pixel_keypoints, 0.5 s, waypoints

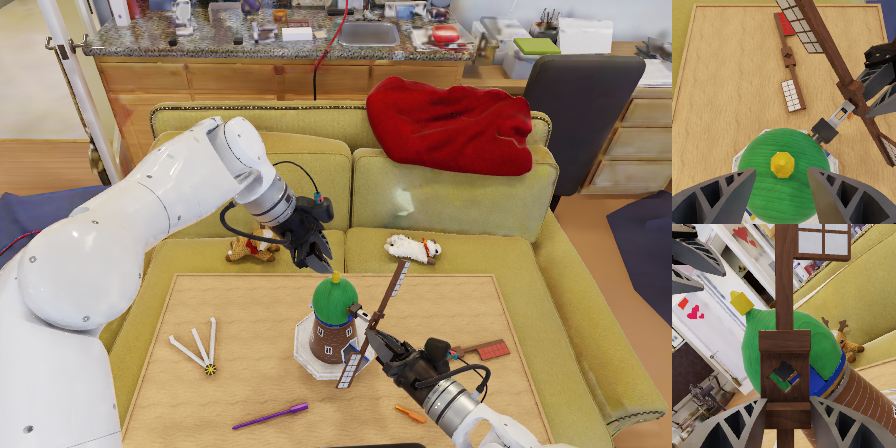R 71 217 858, -64 -52 57, 57 17 80, 26. L -18 73 851, 52 62 59, 1 68 -73, 29. Camera 979, 2 -74 -68

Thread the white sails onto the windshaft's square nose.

R582731502533665514538664490 L455498500491573497491541502
